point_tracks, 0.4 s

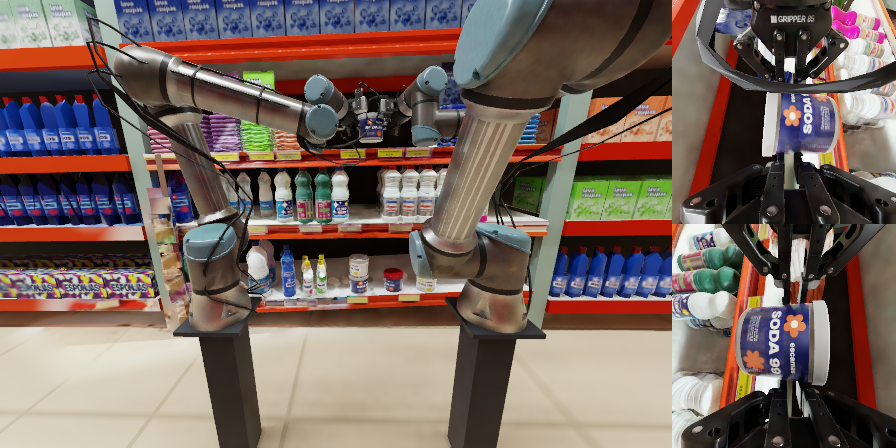R 195 -386 944, -21 -2 98, -6 -100 -3, 16. L 78 -382 932, 41 -6 91, 5 100 5, 15. Camera 277, -2 -97 -25
0: (400.3, 111.8, 0.827)
1: (386.1, 129.8, 0.945)
2: (385.7, 120.5, 0.944)
10: (344.3, 113.9, 0.823)
11: (356.4, 129.5, 0.933)
12: (356.0, 120.3, 0.931)

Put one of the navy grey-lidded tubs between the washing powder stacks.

0: (398.3, 113.1, 0.848)
1: (384.4, 130.3, 0.965)
2: (384.0, 121.4, 0.964)
10: (344.5, 115.4, 0.845)
11: (356.5, 130.5, 0.955)
12: (356.1, 121.4, 0.953)
